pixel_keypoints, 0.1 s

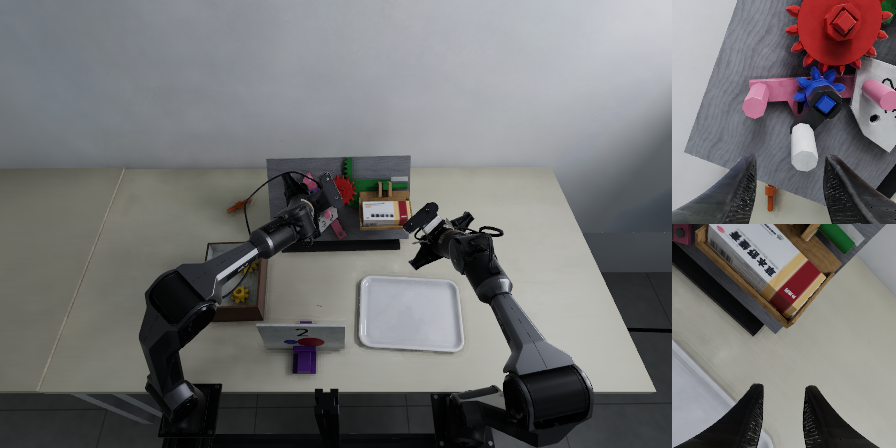R 215 27 946, -9 -10 99, 75 -66 0, 25. L -77 -61 1008, -1 -27 96, 43 87 25, 41. Camera 1030, -1 -56 -83

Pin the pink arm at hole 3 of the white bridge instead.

R585527521571531520576508519 L464468491479465491456439494
